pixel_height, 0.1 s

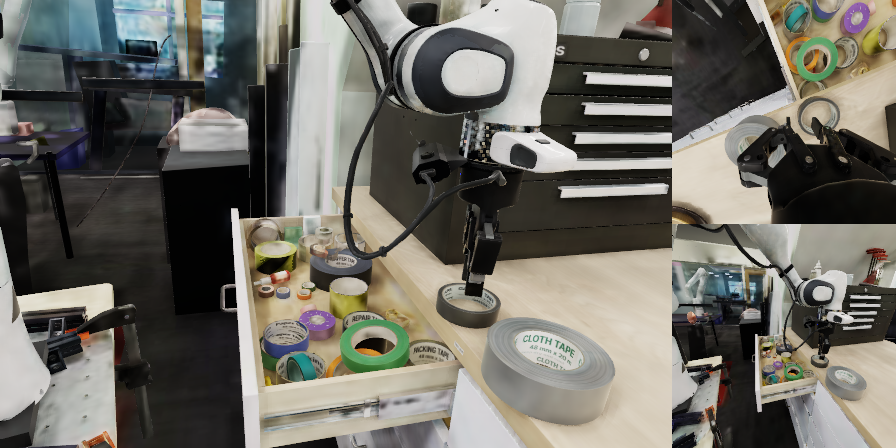R 199 277 544, -1 100 -2, 18 2 98, 40. Camera 355, 2 35 94, 100 -5 0

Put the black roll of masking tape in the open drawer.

R478281077502502499499
